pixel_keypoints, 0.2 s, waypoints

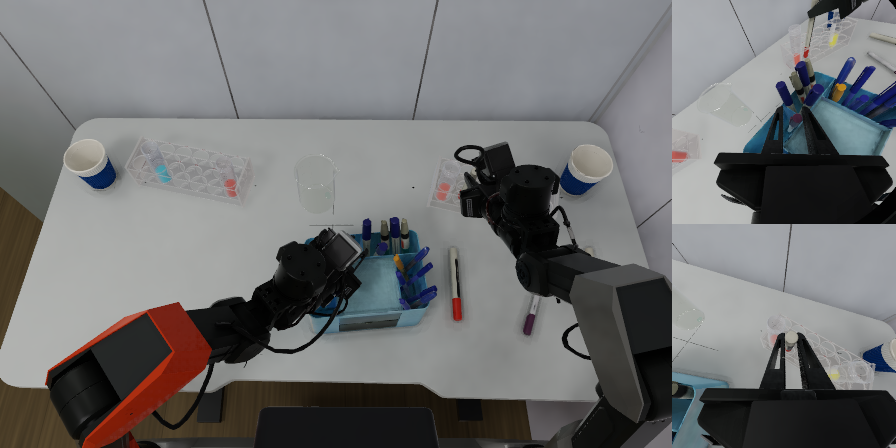R 237 -80 834, -19 -58 79, 96 -29 1, 13. L 31 40 794, 61 -48 63, 71 69 -15, 24. Camera 853, -1 -45 -89

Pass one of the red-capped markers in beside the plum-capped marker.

R685457414642398422653393422 L472600500527550500510525499
